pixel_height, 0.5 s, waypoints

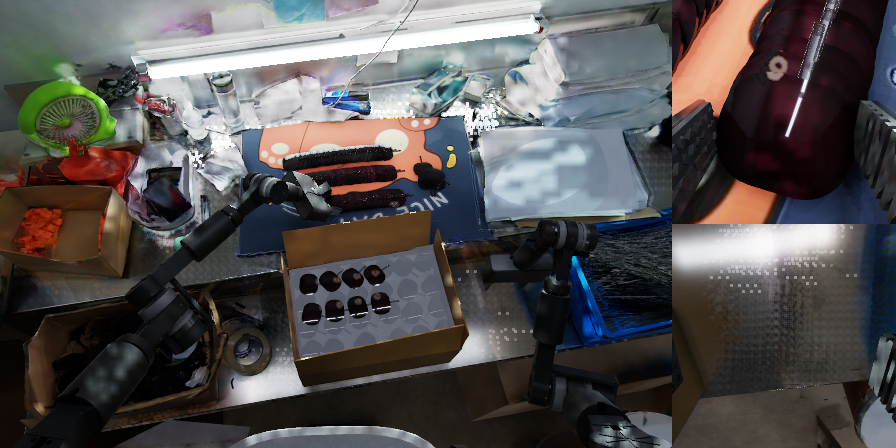R 407 1141 433, 0 100 0, 100 0 1, 80. L -32 1147 678, 62 74 25, 45 -7 -89, 57. Camera 1314, -1 88 47, 100 2 0

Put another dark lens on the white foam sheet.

R504284173500500500500 L331201179500500500494
